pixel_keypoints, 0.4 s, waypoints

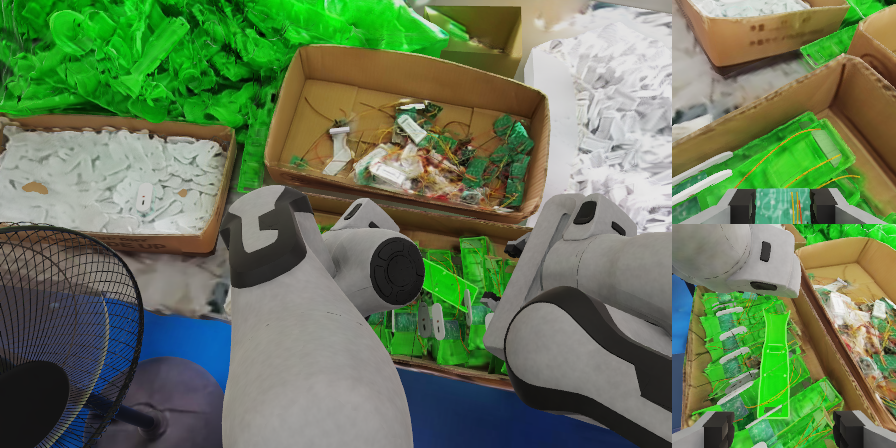R 204 62 699, -40 5 92, 48 -84 25, 57. L -34 52 845, -35 2 94, 62 -75 24, 30. Camera 859, 0 -49 -87

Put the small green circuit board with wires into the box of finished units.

R743581500652619499680533501 L506558501490527503462579498
